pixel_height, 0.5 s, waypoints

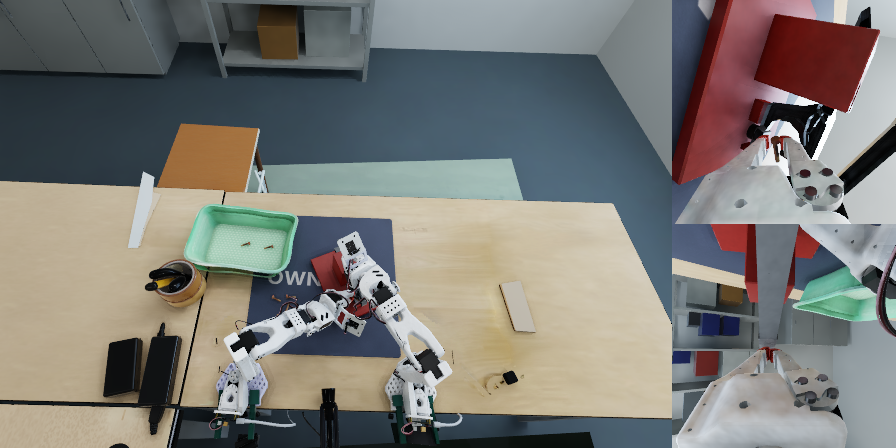R 30 716 347, -45 45 77, -86 2 -51, 0. L 56 811 293, 71 49 51, 25 -85 47, 10. Camera 871, 2 85 52, 100 -2 0

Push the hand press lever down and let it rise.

R342259139500500500500 L352294061500500500490
